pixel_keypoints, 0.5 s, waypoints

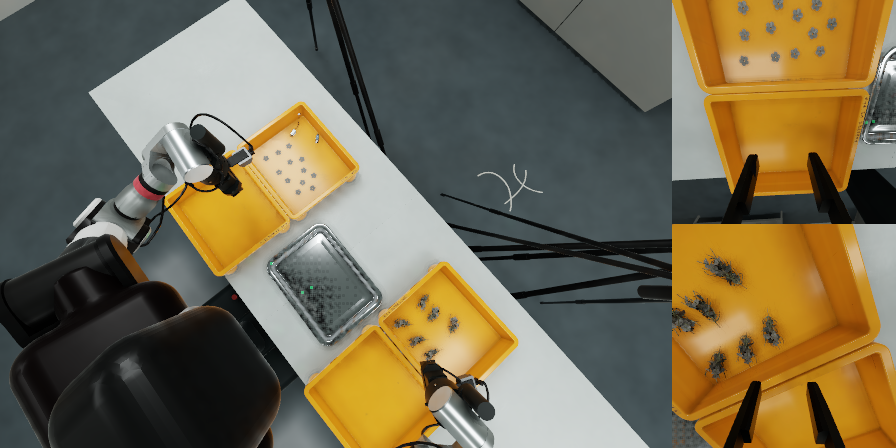R 267 445 843, 22 12 97, 20 96 -17, 50. L -312 -129 874, 24 3 97, 63 76 -18, 49. Camera 1019, 0 -18 -98

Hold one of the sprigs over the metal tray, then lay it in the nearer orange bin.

R591665573582638565582672565 L372426500404447501393427499
